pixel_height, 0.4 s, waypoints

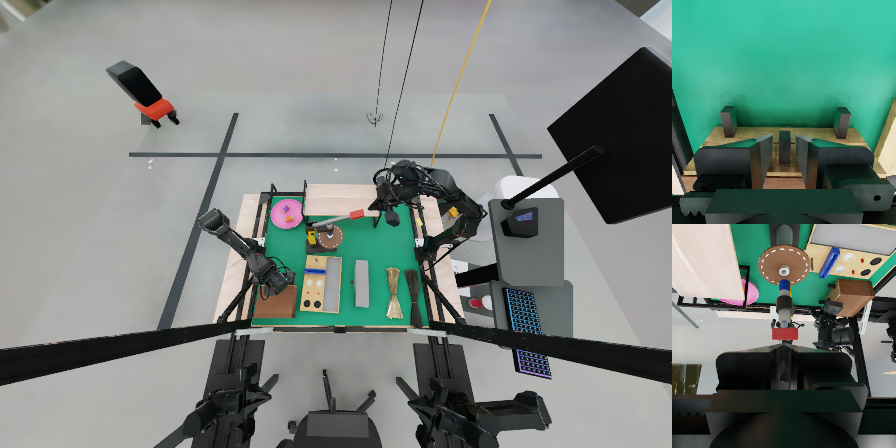R 131 627 346, -74 67 -7, 9 0 -100, 0. L -288 969 119, -1 99 -16, 100 1 -1, 20. Camera 1024, 0 91 41, 100 0 0

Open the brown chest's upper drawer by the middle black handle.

R371208397500500500500 L279280055500500500480
